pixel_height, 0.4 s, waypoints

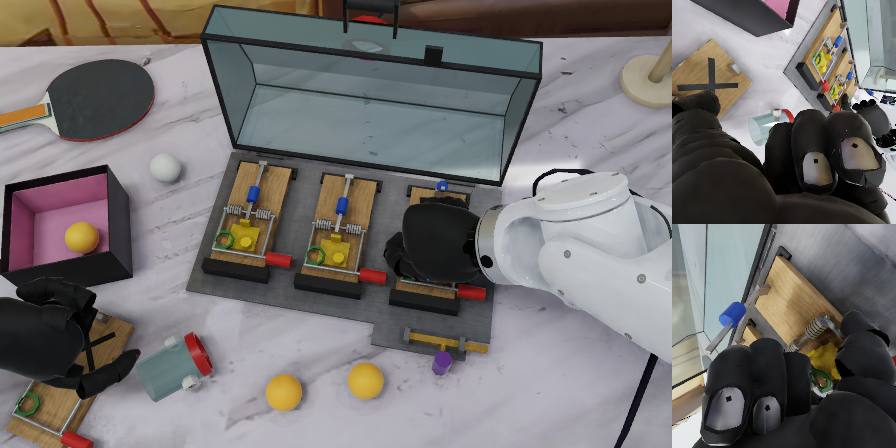R 96 661 339, 19 84 52, 94 1 -35, 63, tips -73 -90 192, -62 -172 207, -50 -116 104, -25 -109 113, -14 -107 107. L -281 604 209, 15 90 42, 97 -4 -26, 73, tips -45 93 214, -30 180 219, -23 116 122, -2 109 119, 11 106 111. Camera 698, -3 88 48, 100 4 0

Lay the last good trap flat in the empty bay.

R435233044499500500513t496502499i493492500m500500500r500500500 L136306100498489494496t502501500i502497500l500500500
